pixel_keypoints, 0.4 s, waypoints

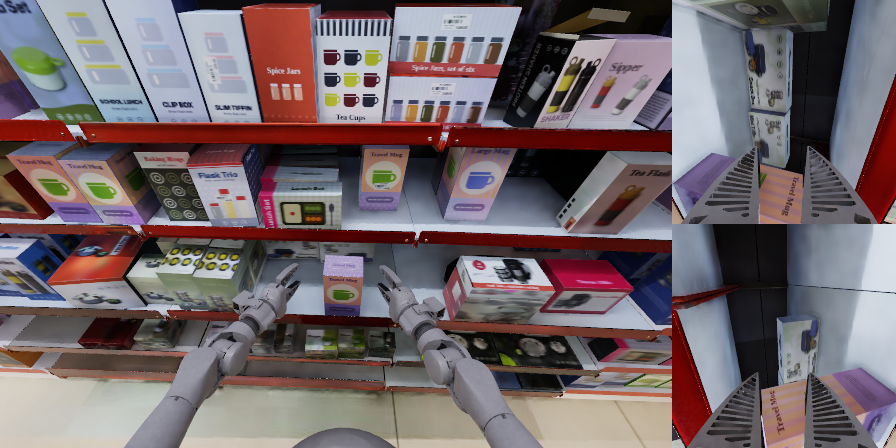R 151 174 885, -29 -39 88, -2 92 40, 60. L -133 169 894, 36 -37 86, 1 -92 -40, 59. Camera 585, 0 -75 -66

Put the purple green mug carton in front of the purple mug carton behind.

R563619518547572520545599514 L444613519463564517464598519
